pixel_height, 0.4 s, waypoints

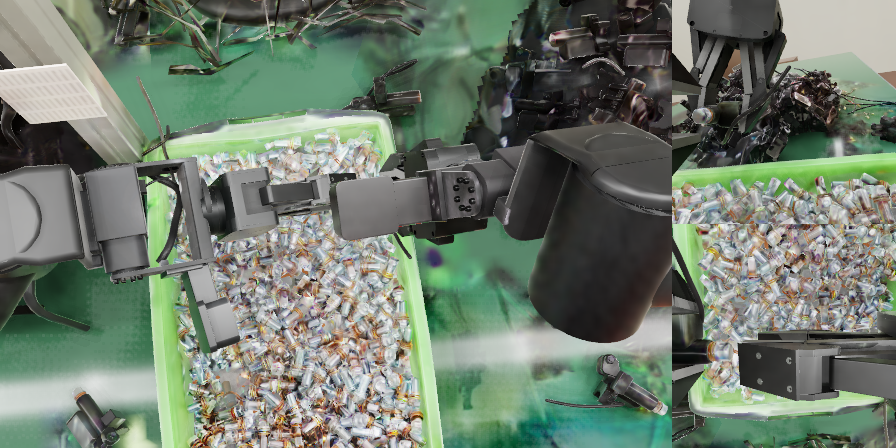R 65 679 213, -35 90 25, -14 -31 94, 38. L 1 652 207, 91 34 25, -37 93 8, 30. Camera 860, 0 97 26, 100 0 0

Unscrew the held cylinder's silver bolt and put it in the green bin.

R398194182500500500462 L350193201500500500501
